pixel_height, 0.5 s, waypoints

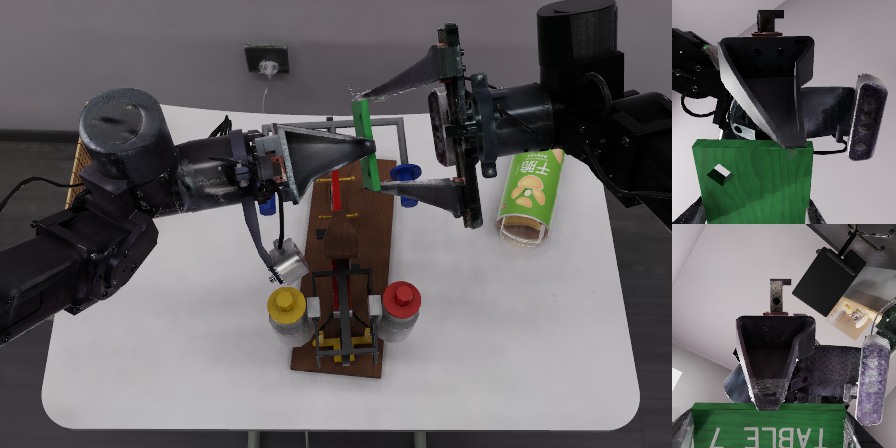R 32 530 323, -99 15 -9, 16 55 -82, 73. L 16 519 313, 98 2 21, -13 83 54, 48. Camera 866, 0 91 42, 100 0 0

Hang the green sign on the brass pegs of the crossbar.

R373144335500500500459 L355147346500500500521
